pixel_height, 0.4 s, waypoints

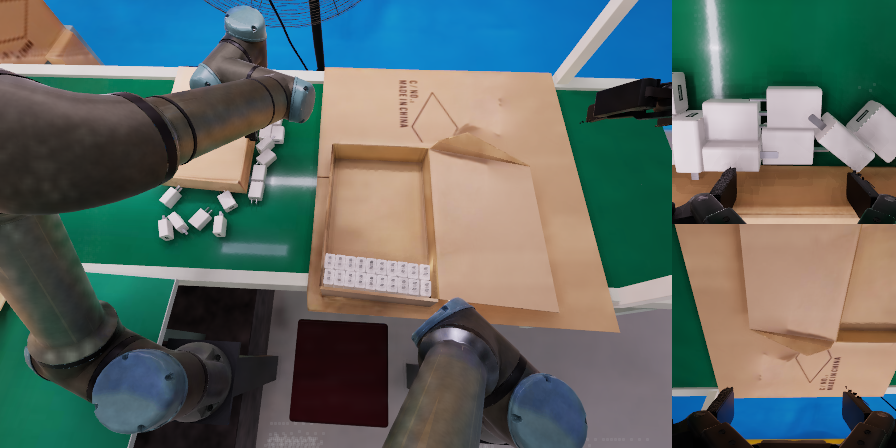R 367 351 287, 0 87 49, -100 -2 5, 88. L -235 735 582, -17 98 1, -6 0 -100, 88. Camera 778, -2 93 37, 100 2 0

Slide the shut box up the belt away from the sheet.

L227126045500500500500
